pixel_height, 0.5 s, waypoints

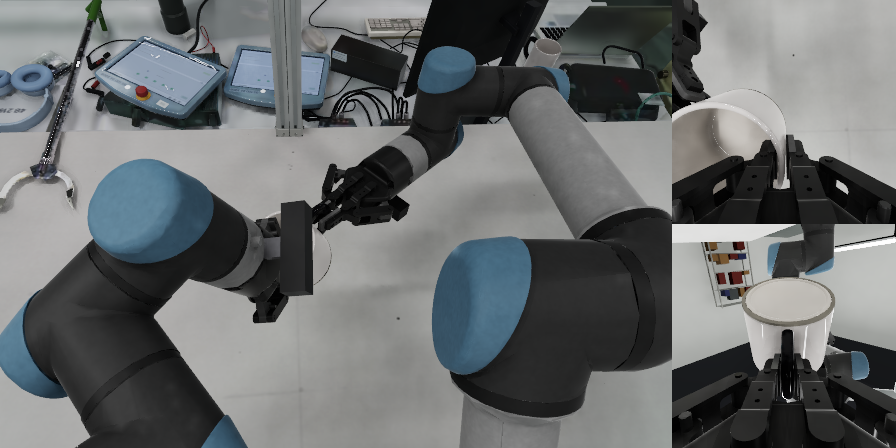R 8 525 329, -71 -13 -69, 70 -8 -70, 11. L -42 535 234, 30 93 22, 4 22 -98, 7. Camera 827, 4 86 51, 100 -4 0

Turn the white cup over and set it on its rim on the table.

R329201333522500468490 L296274291521500467493
